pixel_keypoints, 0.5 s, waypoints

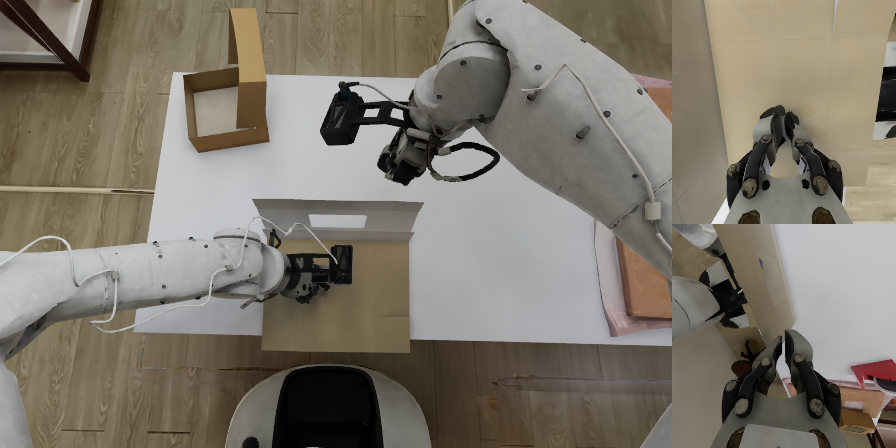R 83 -71 637, -25 37 89, 28 -85 44, 3. L -26 118 866, 54 23 81, -1 96 -27, 0. Camera 881, 0 -28 -96

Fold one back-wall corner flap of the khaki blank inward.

R626368602572436569576426570 L450578501487597501487583501
